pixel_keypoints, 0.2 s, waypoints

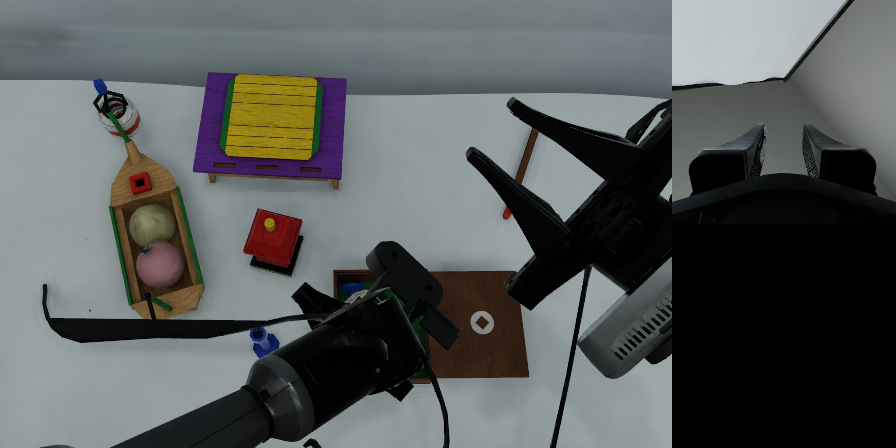R 101 -49 346, -80 -59 -7, -58 75 34, 30. L 9 127 641, -10 19 98, -72 -69 6, 10. Camera 791, 0 -36 -93

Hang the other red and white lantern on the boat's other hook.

R824554500702321498639430503 L501697476480688478491712477
